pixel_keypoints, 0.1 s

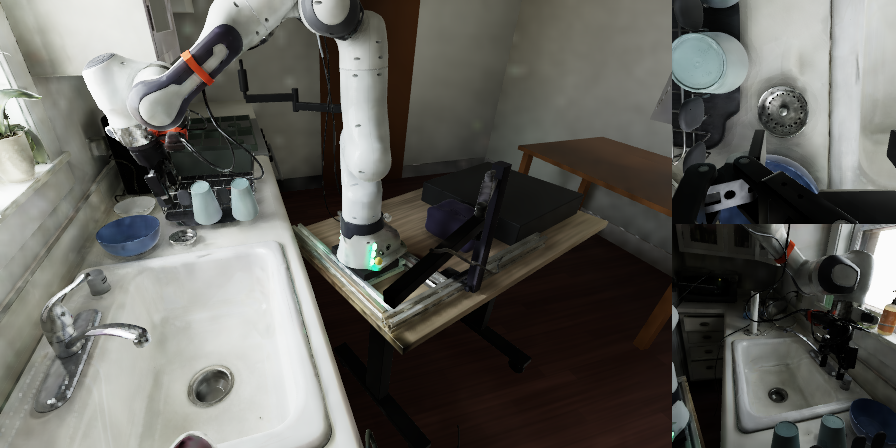R -438 -83 924, 9 71 70, 24 67 -70, 88. Camera 605, 0 -86 -51

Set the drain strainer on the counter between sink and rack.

R323399501344440497341473502
